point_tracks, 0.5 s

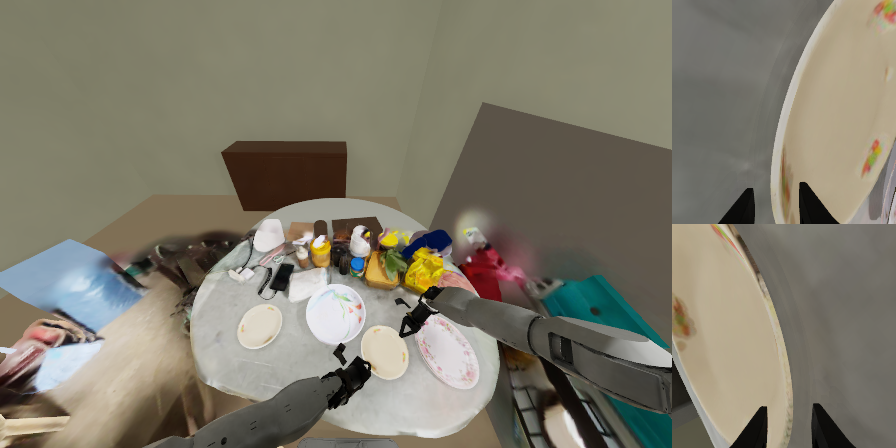R 276 457 780, -61 78 10, 55 33 77, 21. L 114 530 694, 60 27 76, 57 -81 -16, 21. Base. Camera 880, 0 -77 -64
0: (421.5, 312.9, 0.768)
1: (401.0, 334.8, 0.765)
2: (403.8, 333.6, 0.796)
10: (349.3, 379.1, 0.603)
11: (370.3, 363.8, 0.690)
12: (363.7, 371.4, 0.697)
base: (0.000, 0.000, 0.000)

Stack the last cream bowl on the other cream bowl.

0: (419.2, 314.8, 0.767)
1: (399.5, 336.4, 0.772)
2: (400.9, 335.7, 0.788)
10: (351.8, 377.1, 0.611)
11: (370.6, 364.2, 0.700)
12: (367.4, 367.9, 0.703)
base: (0.000, 0.000, 0.001)
